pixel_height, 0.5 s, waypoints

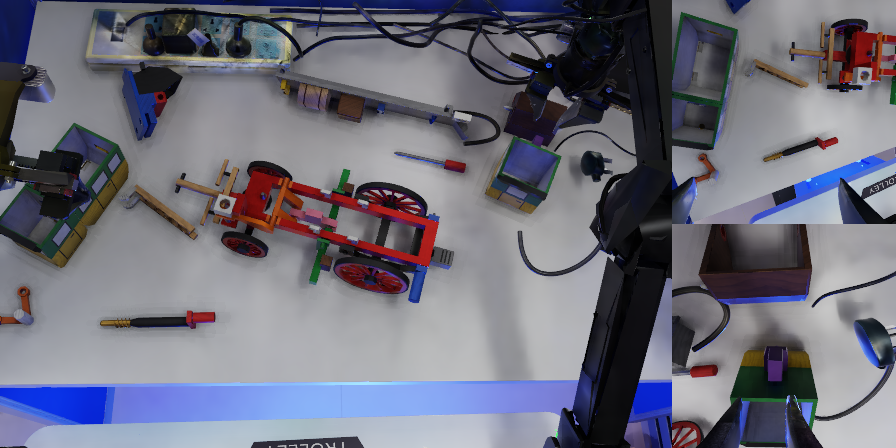R 330 742 465, -4 100 -5, 91 1 -42, 28. L -258 613 284, 26 93 24, 95 -21 -23, 86. Camera 856, 5 92 38, 100 -6 0

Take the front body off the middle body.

R550121111499501499501 L042185185493512515501
